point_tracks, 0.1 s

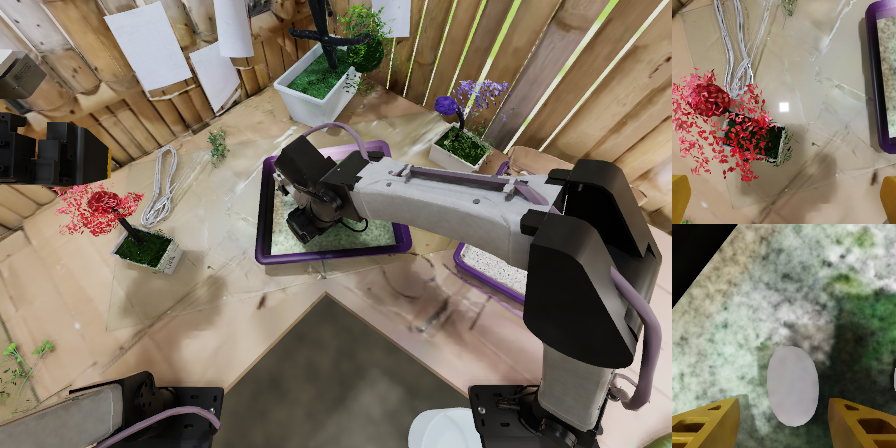R -53 -6 579, -28 18 94, 73 -59 33, 45. L -333 -71 330, 2 3 100, 100 2 -2, 94. Camera 560, 0 -49 -87
0: (325.0, 207.6, 0.466)
1: (299.2, 230.4, 0.569)
2: (322.6, 212.3, 0.590)
10: (-102.4, 127.6, 0.210)
11: (105.4, 166.0, 0.329)
12: (12.8, 164.5, 0.332)

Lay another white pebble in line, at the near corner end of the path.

0: (343.1, 196.9, 0.418)
1: (313.1, 212.0, 0.528)
2: (343.4, 199.5, 0.542)
10: (-102.8, 127.5, 0.210)
11: (105.3, 165.9, 0.329)
12: (12.6, 164.4, 0.331)
